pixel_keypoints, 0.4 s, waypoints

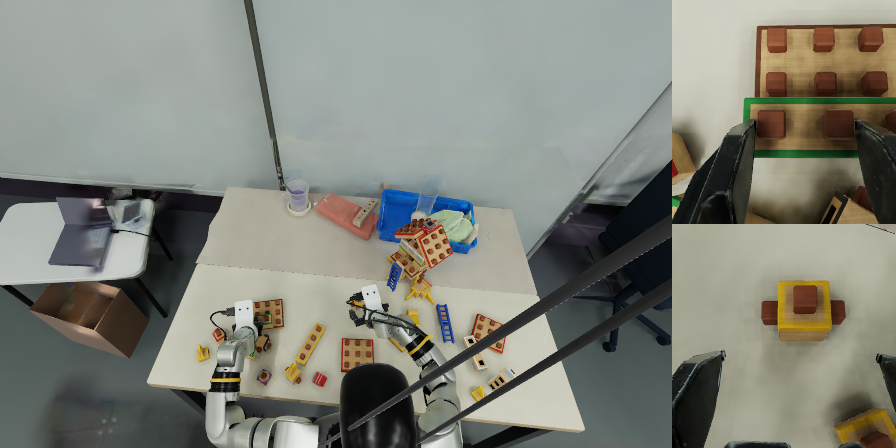R 86 265 1053, -26 0 97, 94 -21 25, 78. L -256 291 1001, -15 -5 99, 99 -9 14, 45. Camera 1016, 3 -66 -75

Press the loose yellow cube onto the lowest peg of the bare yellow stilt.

R542639498512630499542616499 L410669500418645497412647503
